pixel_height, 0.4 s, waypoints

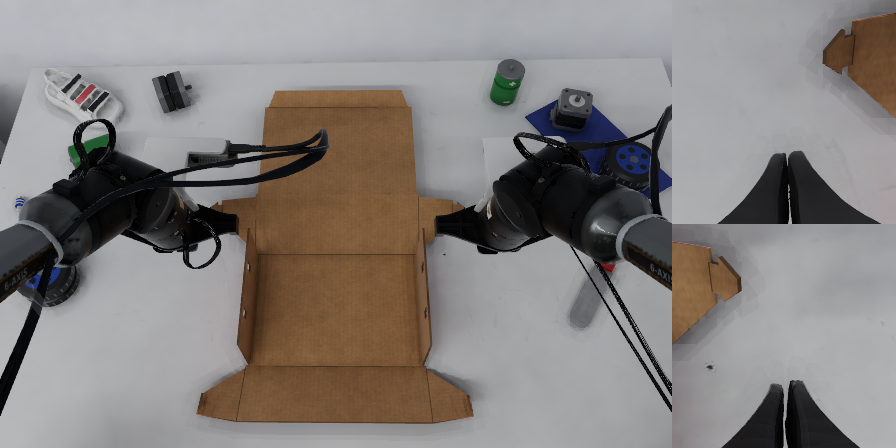R 170 645 343, 2 96 29, 100 -2 -1, 0. L -194 645 347, -1 96 29, 100 1 0, 0. Camera 706, -2 87 49, 100 2 0

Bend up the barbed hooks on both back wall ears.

R489212077507499502500 L186212077507501499500
